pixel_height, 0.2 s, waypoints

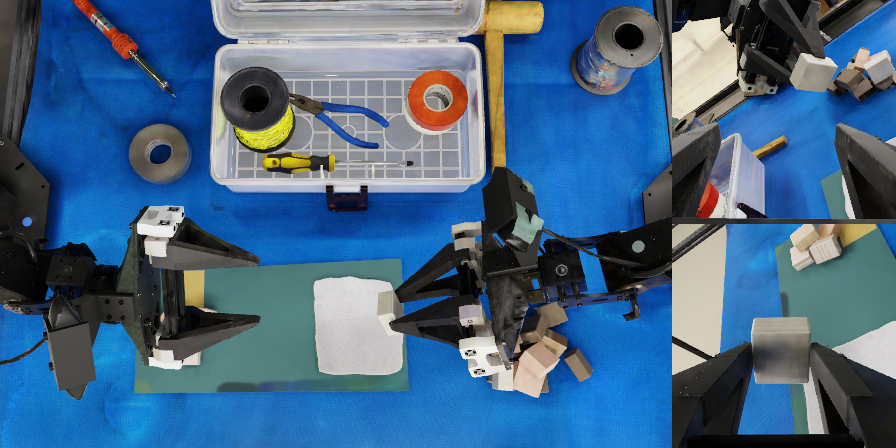R 61 636 45, -92 36 -16, 8 55 83, 29. L -87 601 59, 100 2 -5, -5 59 -81, 56. Camera 785, -1 98 20, 100 1 0

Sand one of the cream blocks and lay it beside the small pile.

R373314164491513520471 L269311173513498498499
